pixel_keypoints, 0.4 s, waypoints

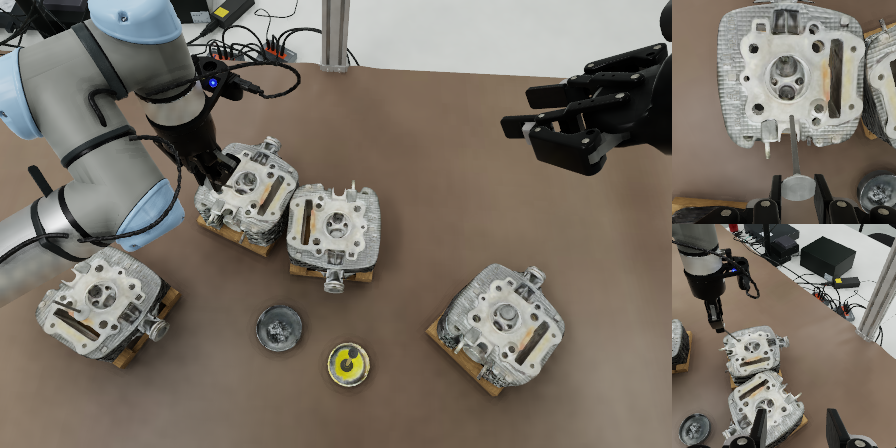R 180 -106 407, -55 -16 82, 66 -68 31, 43. L -203 -70 697, -1 45 89, 91 38 -18, 26. Camera 846, 3 -40 -92

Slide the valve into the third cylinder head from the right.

R841320500670366498707302502 L381366606401429598392423590
